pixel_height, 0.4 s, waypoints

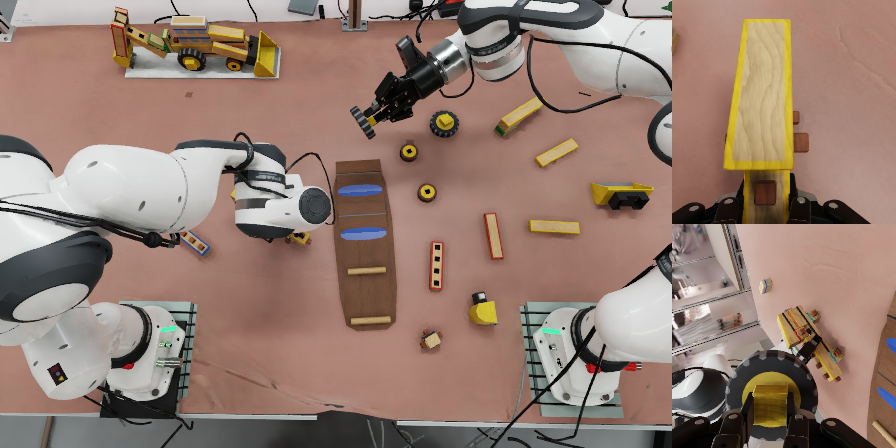R 63 813 531, -82 31 -48, 42 90 -14, 28. L -192 1009 345, -39 89 23, 52 0 86, 32. Camera 1057, -2 95 31, 100 3 0

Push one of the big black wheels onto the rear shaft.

R373118229498503497472 L282198097490510489468
